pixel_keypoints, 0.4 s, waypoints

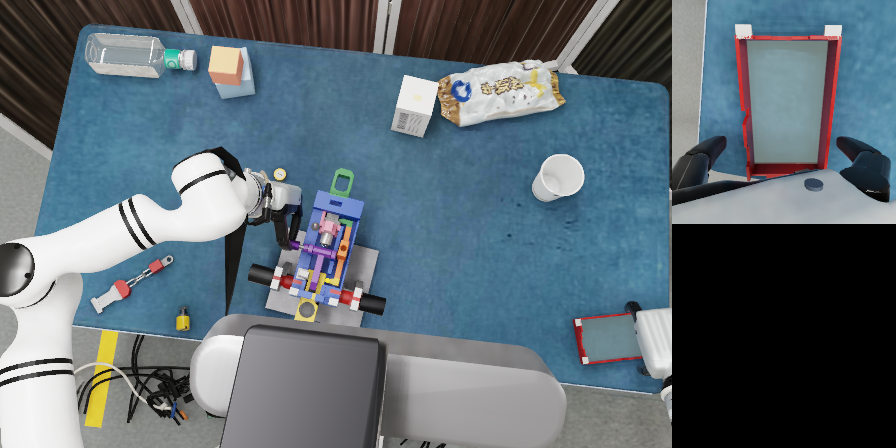R 506 191 1041, 0 21 98, -11 -97 21, 90, tips -8 48 130, -8 153 137, -15 88 81, -33 87 76, -52 92 73. L -72 34 976, 18 86 48, 16 -51 85, 13, tips -7 80 135, -5 118 142, 6 89 89, 23 90 84, 42 97 82. Camera 1105, 0 -21 -98

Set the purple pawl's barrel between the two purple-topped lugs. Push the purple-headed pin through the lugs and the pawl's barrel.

R835665501804720500790618501t500500500i500500500r500500500 L440433501458528494454538505t500499500i500499500
